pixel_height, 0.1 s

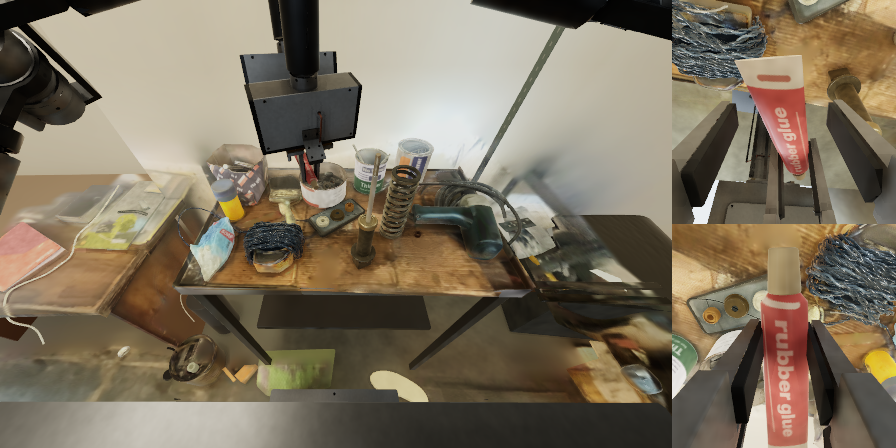R -49 262 367, -4 99 14, -94 1 -35, 18. L -69 247 417, 6 95 -30, 98 1 21, 44. Base. Head 0 48. Camera 496, 0 74 67, 100 0 0

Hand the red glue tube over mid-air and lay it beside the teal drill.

R310174235500500500486 L299144266500501499501 B500500500 E500500
